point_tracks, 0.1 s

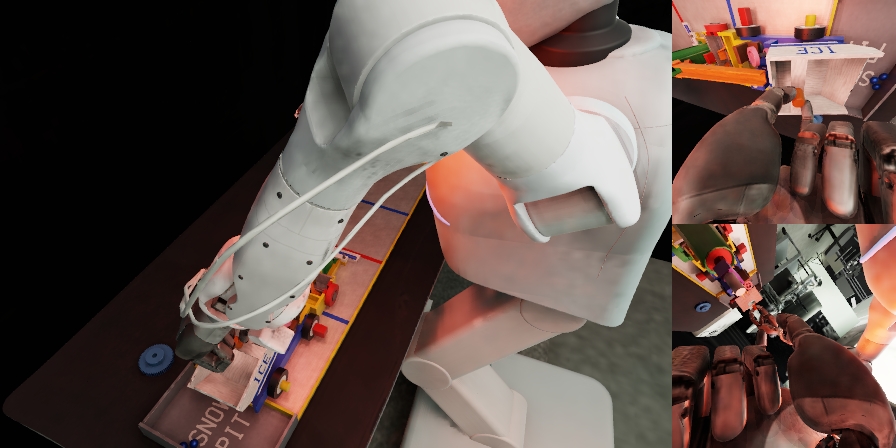R -24 -118 837, 7 99 -11, 100 -6 6, 25, tips -52 -76 196, -49 -109 197, -28 -77 96, -8 -81 90, 9 -89 81. L -157 183 705, 21 61 77, -91 40 -7, 14, tips -49 82 192, -48 104 192, -29 79 95, -10 81 91, 9 87 82. Camera 765, 0 -73 -68
0: (319.0, 97.8, 0.850)
1: (311.2, 160.7, 0.835)
2: (335.3, 159.4, 0.838)
3: (-0.052, -0.076, 0.196)
4: (-0.049, -0.109, 0.197)
5: (-0.028, -0.077, 0.096)
6: (-0.008, -0.081, 0.090)
7: (0.009, -0.089, 0.081)
10: (201.8, 304.9, 0.614)
11: (224.9, 345.9, 0.704)
12: (245.2, 336.7, 0.707)
13: (-0.049, 0.082, 0.192)
14: (-0.048, 0.104, 0.192)
15: (-0.029, 0.079, 0.095)
16: (-0.010, 0.081, 0.091)
17: (0.009, 0.087, 0.082)

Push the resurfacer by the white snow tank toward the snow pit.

0: (319.0, 97.7, 0.850)
1: (310.5, 160.7, 0.835)
2: (335.9, 159.3, 0.838)
4: (-0.048, -0.108, 0.196)
10: (208.3, 297.3, 0.624)
11: (231.2, 341.3, 0.710)
12: (243.2, 336.2, 0.712)
16: (-0.010, 0.081, 0.092)
17: (0.009, 0.088, 0.082)
